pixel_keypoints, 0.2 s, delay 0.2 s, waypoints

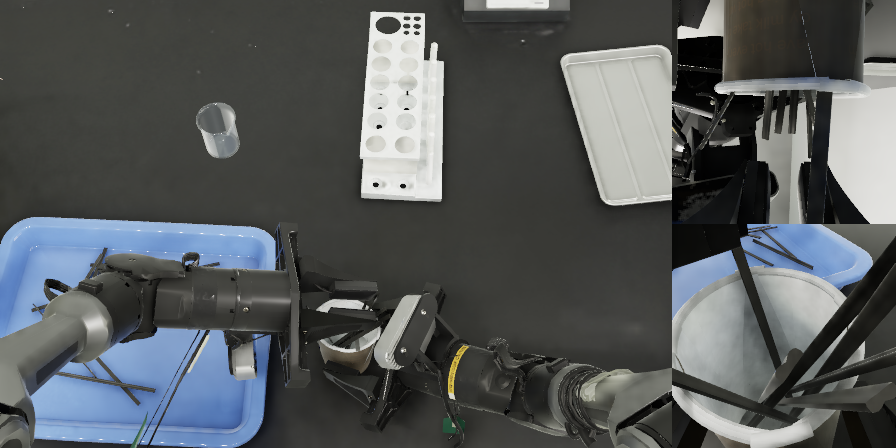R 17 127 865, -80 -14 58, 45 -78 43, 54. L 26 78 786, 95 8 31, -9 -86 50, 13. Camera 862, -4 -48 -87

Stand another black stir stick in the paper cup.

R616719500501720501530638498 L375596476495594488497635493
